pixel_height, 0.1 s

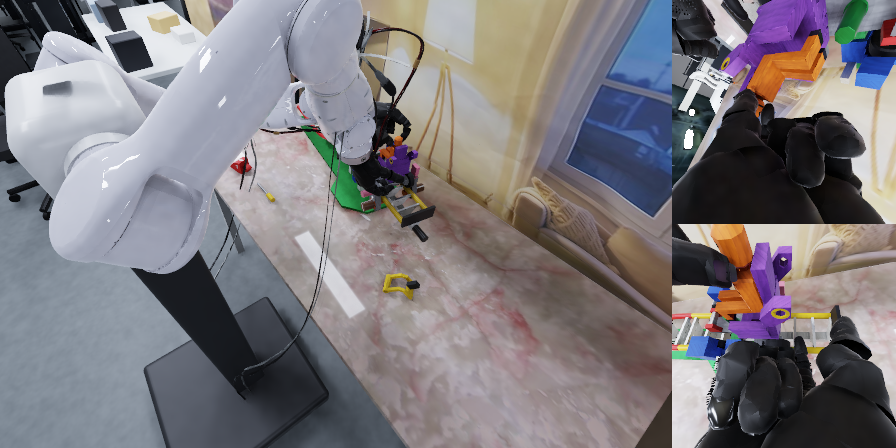R 150 544 631, 93 36 -12, 26 -83 -50, 39, tips -21 -126 182, -18 -177 185, -18 -134 104, -4 -136 98, 14 -135 95. L 161 475 712, 41 25 -88, 91 0 42, 14, tips 16 142 191, 13 168 180, 1 131 108, 14 131 99, 30 132 94. Camera 773, 0 75 66, 100 0 0

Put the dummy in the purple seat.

R394181228500500500503t501499500l500500500 L398141294499503501492t499499500i500500500
